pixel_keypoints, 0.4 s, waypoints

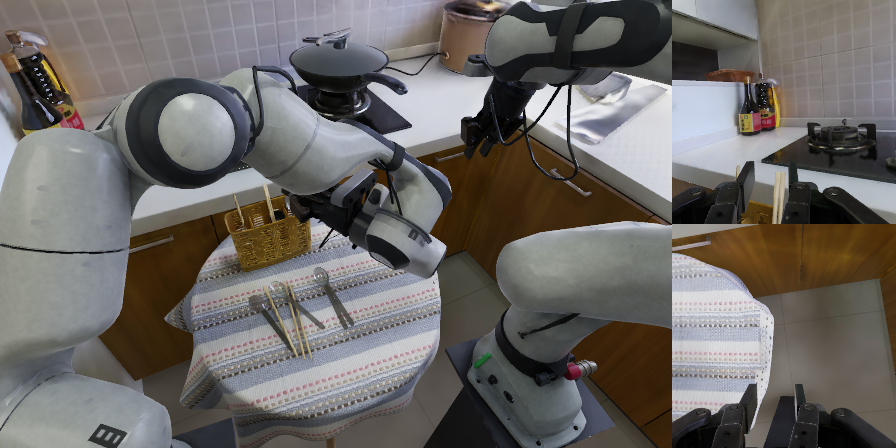R 301 -156 812, -12 59 80, 95 -18 27, 35. L -98 -82 841, -81 -45 37, 58 -51 64, 31. Camera 791, 0 -68 -73

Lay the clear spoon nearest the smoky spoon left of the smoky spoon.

R666321500630394501650389499 L507480476469437481453455474
